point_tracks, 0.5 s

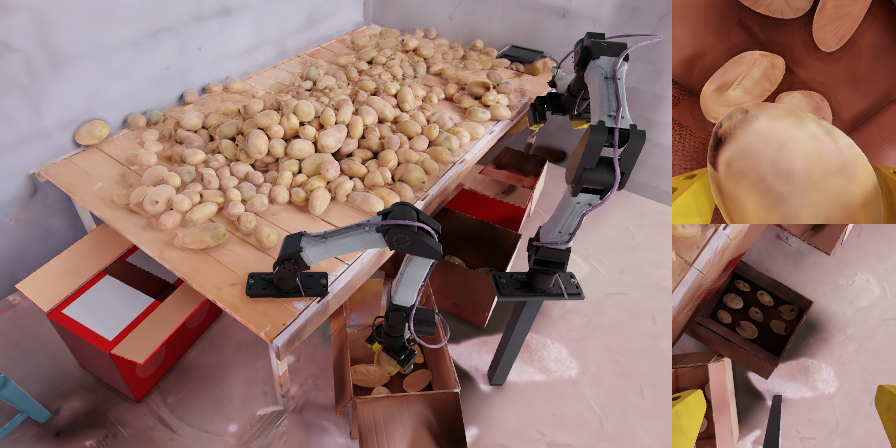R 548 -248 1145, 2 37 93, 100 -1 -1, 94. L 149 374 1282, -1 75 66, 75 44 -49, 78. Camera 1325, 0 -75 -66
0: (578.2, 94.0, 1.034)
1: (532.4, 125.0, 1.146)
2: (578.4, 124.3, 1.145)
10: (393.2, 332.1, 1.203)
11: (403.8, 368.1, 1.258)
12: (375.3, 347.6, 1.306)

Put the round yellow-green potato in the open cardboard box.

0: (578.2, 94.1, 1.034)
1: (532.4, 125.0, 1.146)
2: (578.4, 124.3, 1.145)
10: (393.4, 333.2, 1.201)
11: (397.5, 364.6, 1.267)
12: (381.0, 352.6, 1.295)
